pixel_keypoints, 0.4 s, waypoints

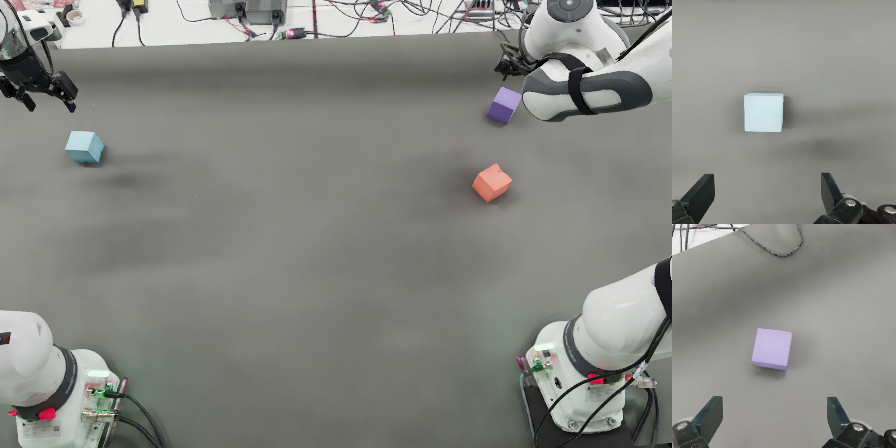R 444 -331 1086, 20 7 98, 91 35 -21, 85. L -643 -261 1051, -2 48 87, 100 2 2, 85. Camera 1033, 0 -45 -89

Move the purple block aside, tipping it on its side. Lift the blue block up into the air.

R670306635648308619685332619 L213317619260366608219364612
